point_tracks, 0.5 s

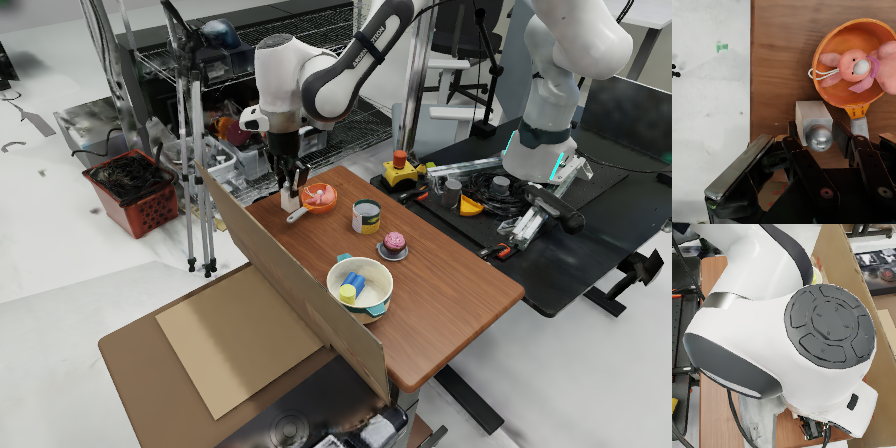R -115 -85 1008, 0 76 65, 69 47 -55, 42. Camera 655, 0 -75 -66
0: (284.3, 145.3, 0.930)
1: (280.4, 183.5, 1.025)
2: (296.6, 194.4, 0.991)

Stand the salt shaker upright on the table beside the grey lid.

0: (284.5, 141.0, 0.923)
1: (286.0, 183.5, 1.007)
2: (291.2, 187.0, 0.996)
